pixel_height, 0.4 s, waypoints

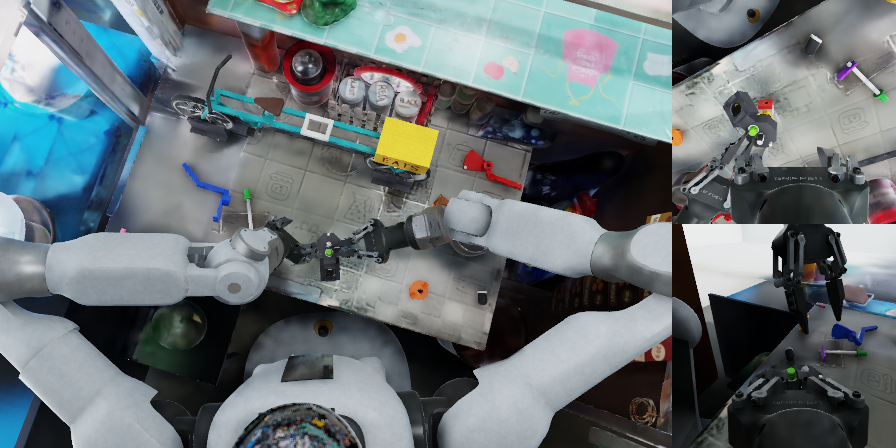R -5 1075 133, -88 45 -15, -18 -3 98, 11. L -66 1029 164, 28 91 31, -75 0 67, 65. Camera 1182, 0 98 18, 100 0 0

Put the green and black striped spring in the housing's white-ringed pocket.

R333252106500500500515 L302233154499500500501
